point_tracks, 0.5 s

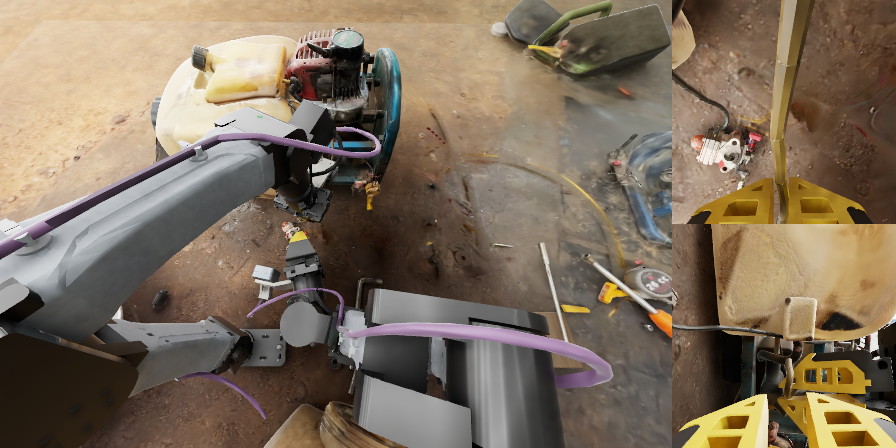R -74 32 464, -21 -88 43, -8 -42 -90, 15. L -53 -27 483, 11 28 95, 91 36 -21, 3. Camera 557, 0 -39 -92
0: (310.1, 297.5, 0.413)
1: (302.5, 242.0, 0.480)
2: (298.8, 236.1, 0.448)
10: (296.4, 188.0, 0.368)
11: (316.6, 213.8, 0.480)
12: (307.1, 210.0, 0.485)

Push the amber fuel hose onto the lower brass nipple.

0: (302.5, 286.1, 0.423)
1: (302.1, 232.2, 0.489)
2: (298.6, 226.0, 0.459)
10: (296.4, 187.9, 0.368)
11: (315.9, 213.4, 0.480)
12: (307.8, 210.2, 0.485)
